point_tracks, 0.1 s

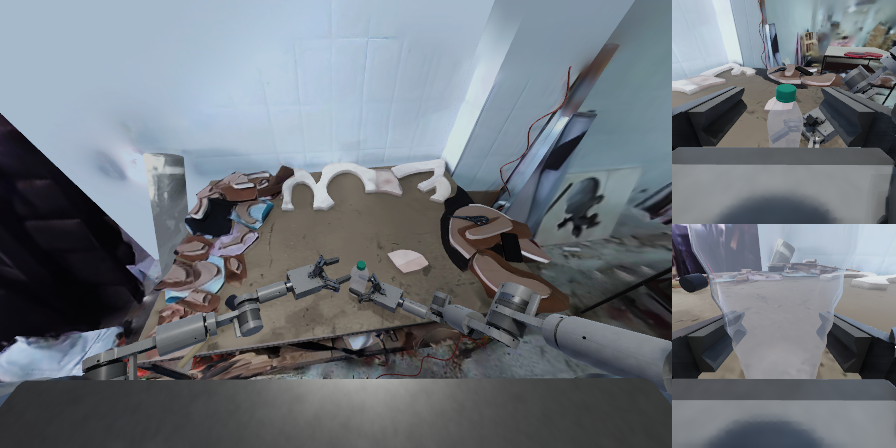R 86 263 978, -82 -24 52, 54 -61 58, 69. L 29 164 808, 87 -19 46, 47 64 -61, 72. Base. Camera 954, 0 -69 -73
0: (379.9, 293.4, 0.916)
1: (350.1, 290.4, 0.952)
2: (359.8, 275.3, 1.004)
10: (314.2, 278.0, 0.752)
11: (350.0, 278.0, 0.780)
12: (337.9, 258.9, 0.836)
base: (0.000, 0.000, 0.000)

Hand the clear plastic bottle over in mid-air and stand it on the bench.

0: (379.5, 293.9, 0.919)
1: (349.5, 291.5, 0.953)
2: (359.8, 275.3, 1.008)
10: (314.0, 278.1, 0.753)
11: (349.9, 278.3, 0.780)
12: (337.5, 258.8, 0.837)
